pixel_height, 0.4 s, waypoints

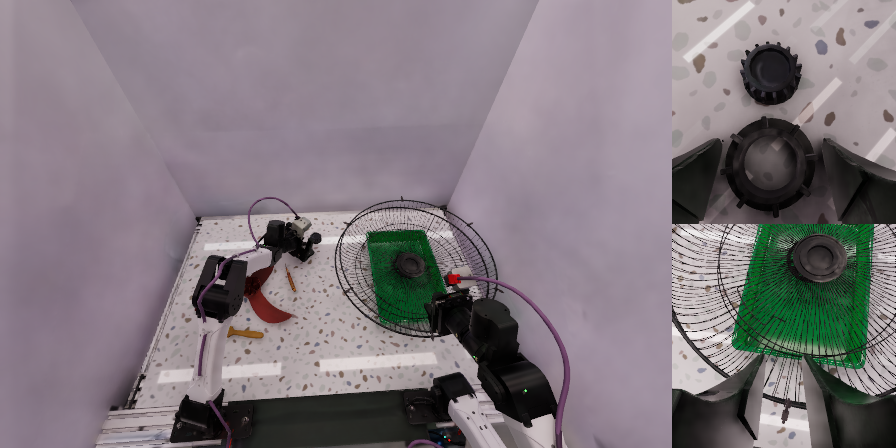R 246 623 277, -19 45 87, 98 0 22, 33. L -127 860 632, 57 52 64, 75 -1 -66, 84. Camera 879, 0 75 66, 100 0 0

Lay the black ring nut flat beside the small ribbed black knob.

R434304256500501500502 L303242053499499501501
